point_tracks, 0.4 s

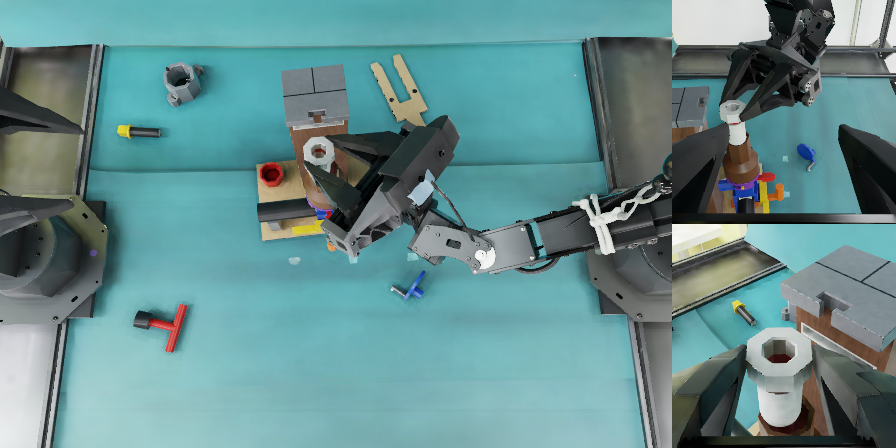R -15 -78 570, -77 -51 38, 61 -75 24, 33. L -224 -49 412, 99 3 11, 0 96 -27, 59. Camera 784, -2 -26 -96
0: (411.5, 208.4, 0.525)
1: (308.2, 172.4, 0.564)
2: (337.7, 138.1, 0.577)
10: (-100.5, 157.0, 0.399)
11: (52.9, 210.7, 0.402)
12: (67.4, 120.0, 0.423)

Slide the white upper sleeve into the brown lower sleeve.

0: (410.4, 213.1, 0.542)
1: (319.9, 167.6, 0.586)
2: (330.6, 155.0, 0.591)
10: (-100.2, 157.3, 0.399)
11: (52.9, 211.3, 0.402)
12: (67.5, 119.6, 0.423)
